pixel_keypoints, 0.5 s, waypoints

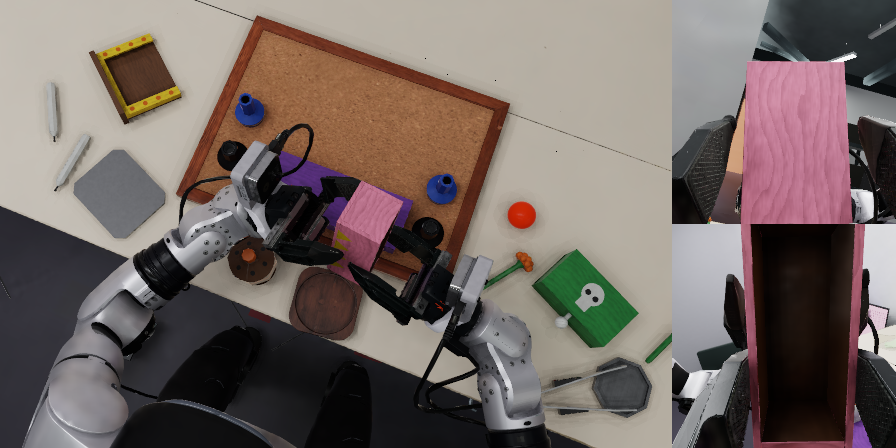R 35 25 629, -80 -58 -18, 47 -78 42, 50. L 17 -1 596, 73 8 -68, -48 76 -43, 70. Camera 849, 0 -22 -97

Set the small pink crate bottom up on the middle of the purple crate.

R622633500527554514539520487 L436484500506527516529469487
